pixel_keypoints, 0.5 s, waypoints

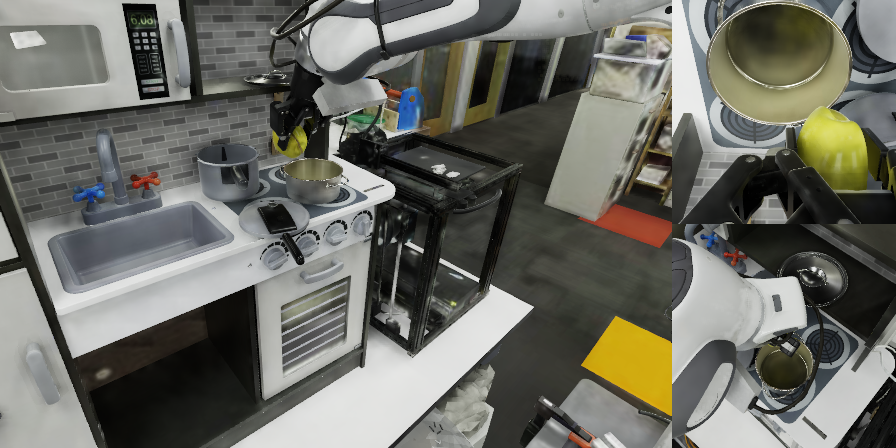R -81 -159 802, -32 63 71, -73 30 -61, 50. Camera 377, 4 -87 -49

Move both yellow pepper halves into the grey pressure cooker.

R429309439415364446401369477
